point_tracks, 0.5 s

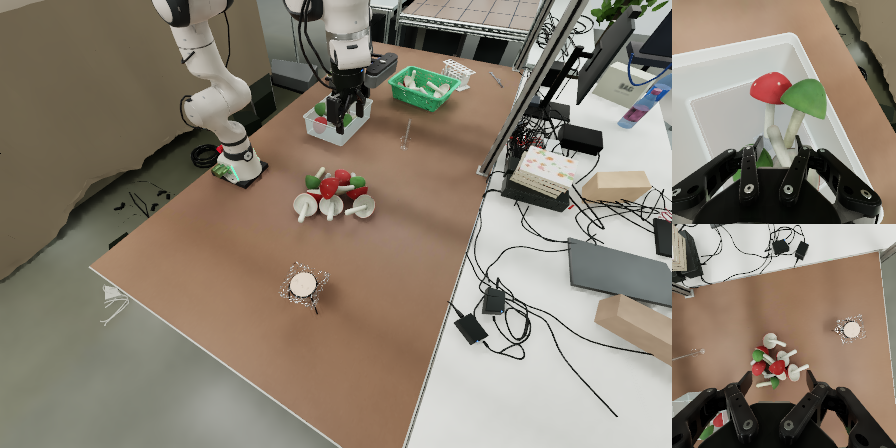R 38 -264 713, 8 60 80, -61 66 -44, 88. L -4 -603 1437, -38 55 74, -53 -79 32, 56. Camera 874, -2 -59 -80
0: (348.3, 78.8, 0.618)
1: (361.6, 115.5, 0.737)
2: (338.0, 135.6, 0.690)
10: (344.3, 91.4, 1.348)
11: (331.6, 107.4, 1.449)
12: (339.0, 116.6, 1.425)

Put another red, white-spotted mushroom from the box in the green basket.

10: (343.4, 94.8, 1.354)
11: (333.5, 113.8, 1.447)
12: (335.5, 116.2, 1.440)
